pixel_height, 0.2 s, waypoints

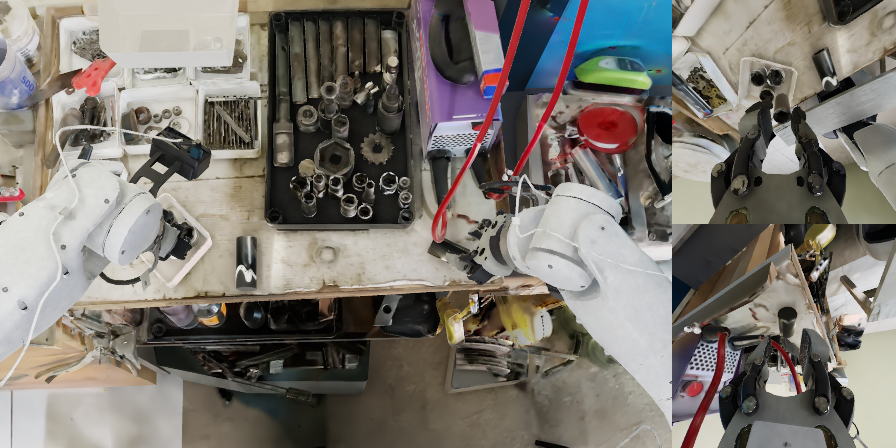R 181 1106 284, -30 94 18, -43 4 -90, 39. L -217 1052 285, 8 98 16, 87 1 -50, 23. Camera 1166, 0 96 28, 100 0 0

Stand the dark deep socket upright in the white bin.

R456253022500499500501 L176246076500499500486
